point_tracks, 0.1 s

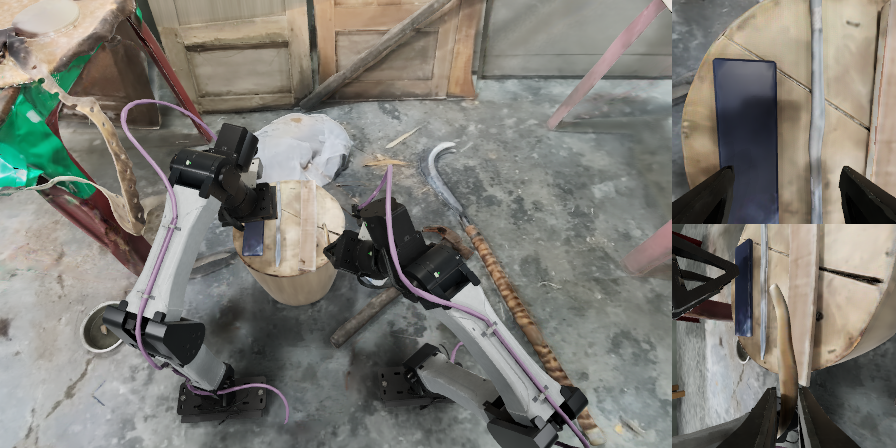R -7 54 709, -65 -1 76, 72 32 62, 12. L -160 -20 787, 16 24 96, 98 -14 -13, 60. Camera 968, -2 -52 -85
0: (378.6, 257.7, 0.618)
1: (325.8, 250.2, 0.699)
2: (338.1, 254.7, 0.719)
10: (236.2, 196.8, 0.672)
11: (278.1, 211.6, 0.782)
12: (241.7, 216.9, 0.792)

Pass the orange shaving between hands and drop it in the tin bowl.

0: (378.6, 257.8, 0.618)
1: (328.2, 251.2, 0.703)
2: (335.9, 254.0, 0.716)
10: (237.0, 201.6, 0.648)
11: (289.0, 217.5, 0.743)
12: (257.6, 225.6, 0.766)
